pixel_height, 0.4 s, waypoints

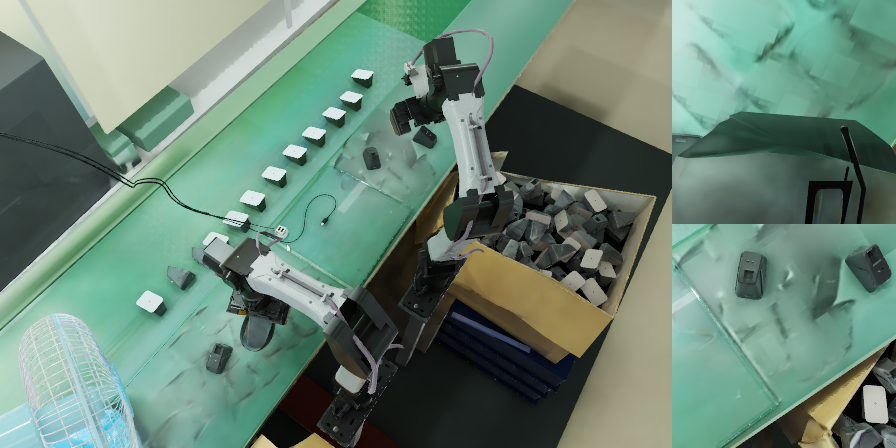R 187 856 788, -13 88 45, 93 -5 36, 94. L -165 1026 387, -2 100 -2, 97 1 -23, 67. Camera 1167, 0 86 51, 100 0 0

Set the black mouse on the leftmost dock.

R420118310500500500500 L241349138502513497495
